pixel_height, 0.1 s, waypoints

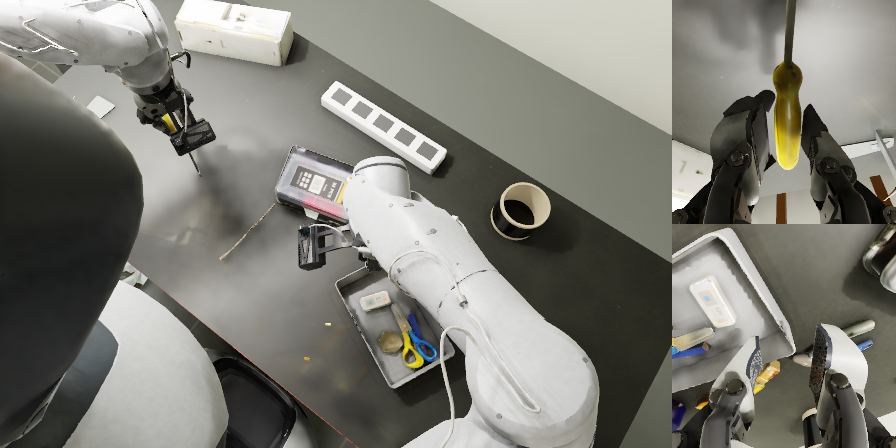R 60 878 279, -1 100 3, -6 -3 100, 36. L -296 841 508, 0 100 0, -85 0 -52, 18. Camera 961, 0 94 35, 100 0 0

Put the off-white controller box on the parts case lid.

R372269081498478499502 L174127121500500500482
